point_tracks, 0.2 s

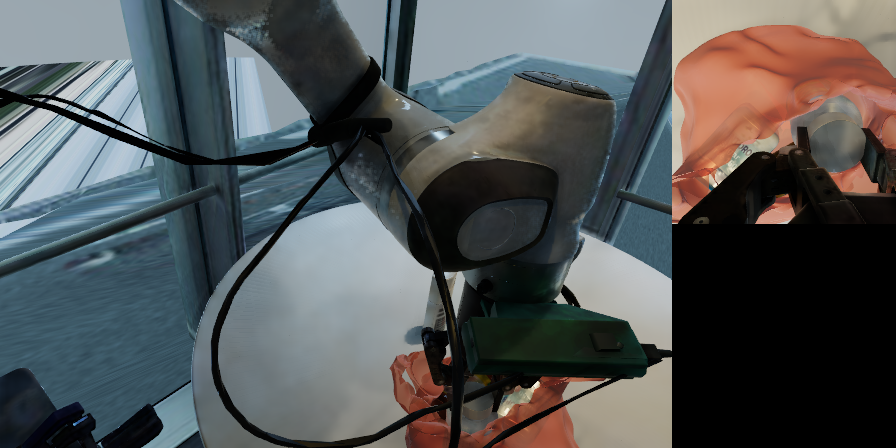R 152 193 504, -4 86 51, -100 -4 -1, 41. Camera 532, 4 -86 -52
0: (497.7, 316.3, 0.443)
1: (500.5, 398.9, 0.505)
2: (446.0, 396.7, 0.504)

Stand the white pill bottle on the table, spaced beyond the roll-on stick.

0: (508.3, 254.1, 0.411)
1: (490.1, 349.0, 0.474)
2: (470.7, 348.1, 0.474)
